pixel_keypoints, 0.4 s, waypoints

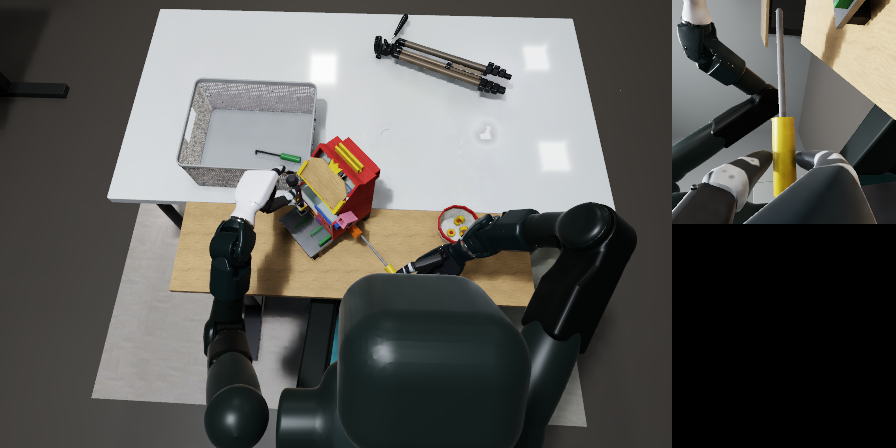R 139 122 999, -96 25 11, 18 30 93, 17, tips -31 63 213, -23 97 206, -28 67 143, -46 80 131, -69 90 130. L -97 -105 1023, 69 -32 65, -35 -93 -8, 25, tips 7 70 218, 2 116 214, 16 73 152, 34 84 140, 58 94 142. Camera 1137, -1 -39 -92

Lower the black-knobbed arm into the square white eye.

R611561499559578506560581490t500500500i500500500 L418453503458427504461439502t500500500i500500500l500500500
